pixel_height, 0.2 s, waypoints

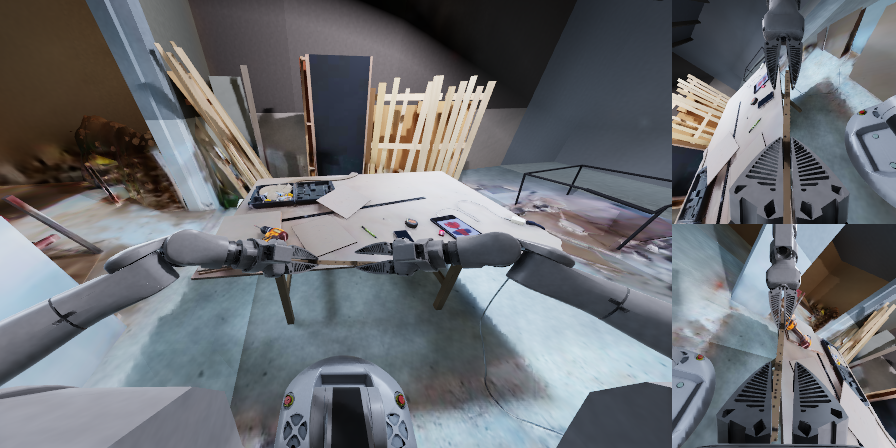R 73 421 436, -79 47 40, 0 -65 76, 39. L -76 434 441, 67 58 47, -2 64 -77, 12. Base. Camera 612, 0 55 84, 100 1 0

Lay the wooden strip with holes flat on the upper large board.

R365257214501500500501 L312261179500498500488 B500500500
